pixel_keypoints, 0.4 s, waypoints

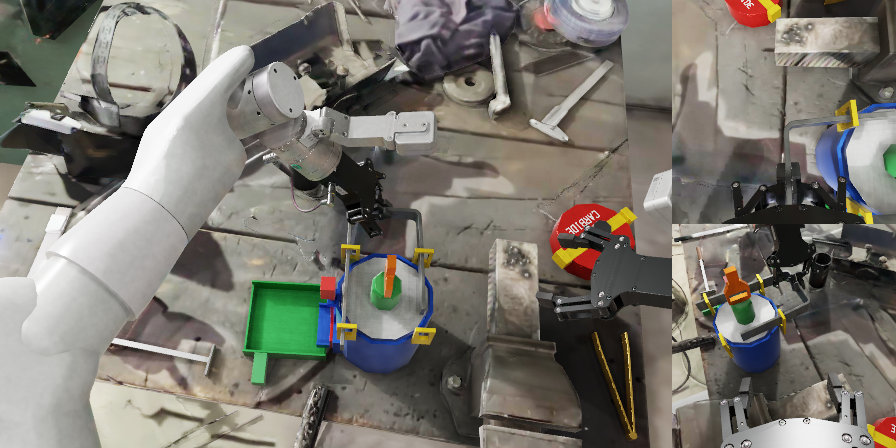R 247 50 659, -73 -7 68, 46 -79 41, 71. L 63 -19 809, 57 41 71, -7 89 -46, 5. Camera 879, 0 -46 -89

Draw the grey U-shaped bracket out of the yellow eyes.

R846593500711621500736519500 L495413501545503494547452510
